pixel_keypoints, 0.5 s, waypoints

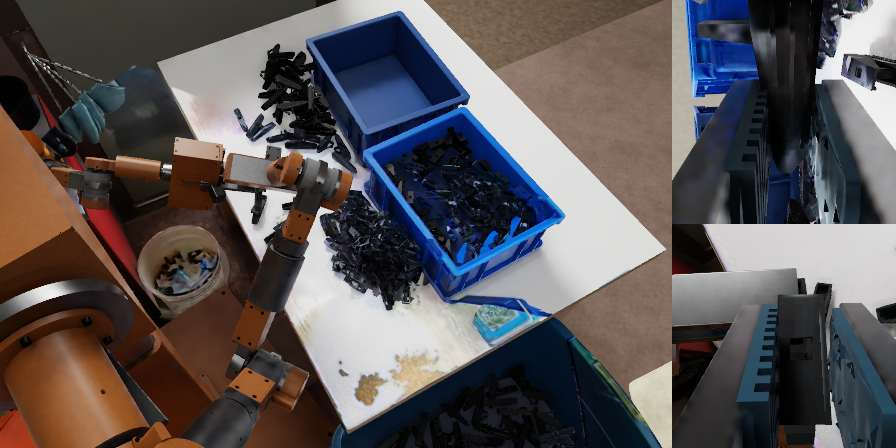R -136 -84 1009, -26 -3 97, 95 15 26, 13. L -167 -81 1075, 95 11 30, -31 57 76, 11. Camera 988, 0 -52 -86

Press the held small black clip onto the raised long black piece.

R437434509421438509435441507 L357428500417446496418436504
